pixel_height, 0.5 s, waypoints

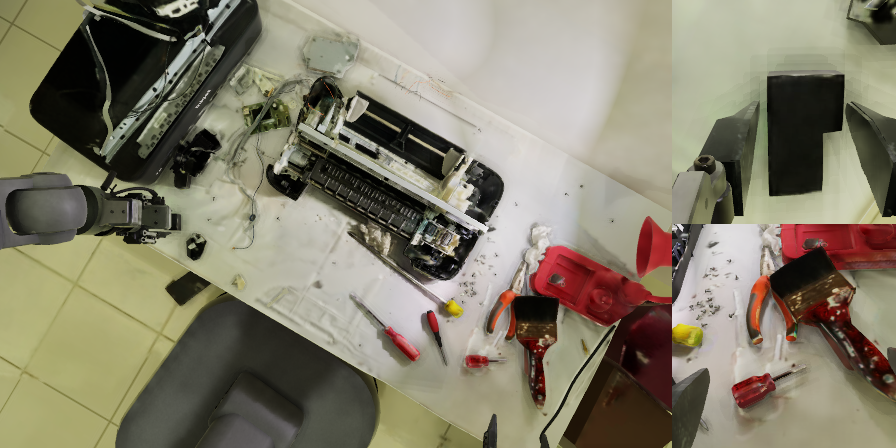R 314 763 -304, 29 60 74, 93 0 -37, 88. L -338 901 51, 21 98 0, -1 0 -100, 43. Camera 928, 1 100 5, 100 -1 0

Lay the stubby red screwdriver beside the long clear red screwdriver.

L165222044500500500503
